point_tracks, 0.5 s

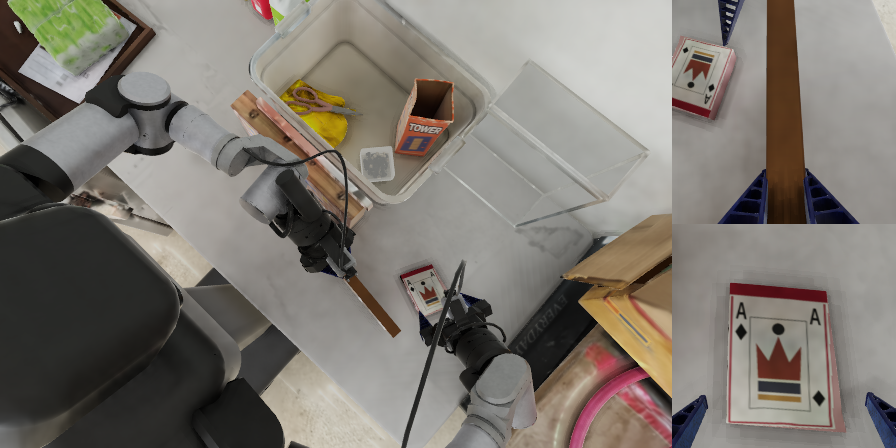R 254 196 928, -24 -38 89, 90 -43 5, 103. L 21 106 841, 46 64 61, -77 63 -8, 24. Camera 1019, 0 -13 -99
0: (467.0, 336.1, 0.821)
1: (417.8, 315.4, 0.925)
2: (462.6, 293.2, 0.932)
10: (318.7, 238.3, 0.768)
11: (337.8, 278.2, 0.839)
12: (353.0, 265.4, 0.843)

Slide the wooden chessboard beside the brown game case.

0: (467.1, 336.0, 0.821)
1: (417.8, 315.3, 0.925)
2: (462.6, 293.0, 0.932)
10: (301.4, 216.6, 0.770)
11: (327.6, 254.5, 0.841)
12: (334.5, 248.6, 0.842)
